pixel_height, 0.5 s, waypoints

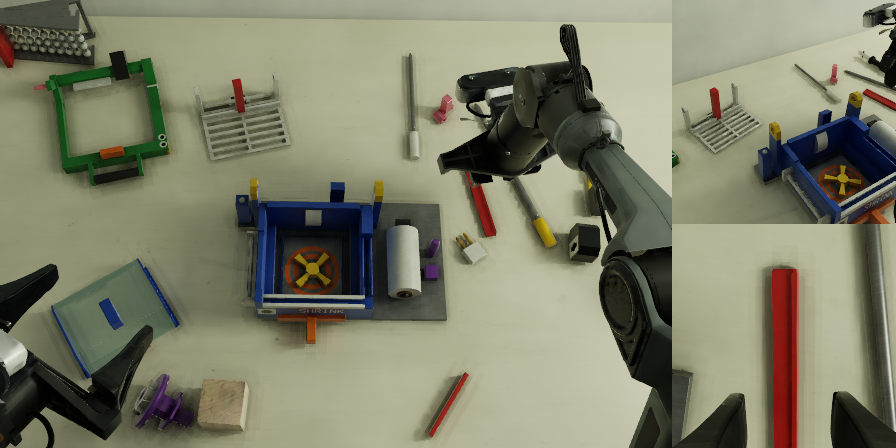R 230 776 432, -2 99 13, 98 -1 21, 38. L -187 575 178, 49 32 81, 86 1 -52, 99. Camera 849, 3 91 42, 100 -4 0

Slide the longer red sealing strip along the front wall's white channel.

R485179049500500500499 L092311275500500500501
